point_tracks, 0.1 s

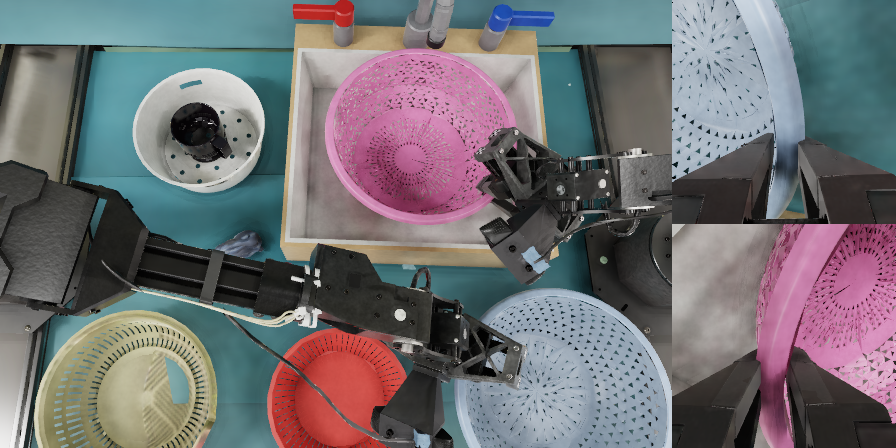R 205 -48 613, -36 -4 93, -68 -68 -29, 7. L 167 167 573, 47 40 78, -81 -14 56, 9. Camera 677, 0 -28 -96
0: (559.9, 185.3, 0.501)
1: (493.1, 195.7, 0.617)
2: (481.6, 181.9, 0.609)
10: (440.6, 336.8, 0.479)
11: (456.9, 353.0, 0.581)
12: (479.6, 360.1, 0.565)

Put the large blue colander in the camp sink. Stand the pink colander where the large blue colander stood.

0: (568.0, 179.3, 0.482)
1: (495.9, 189.3, 0.597)
2: (487.2, 178.5, 0.591)
10: (442.8, 337.3, 0.468)
11: (461.0, 354.6, 0.569)
12: (476.8, 359.7, 0.558)
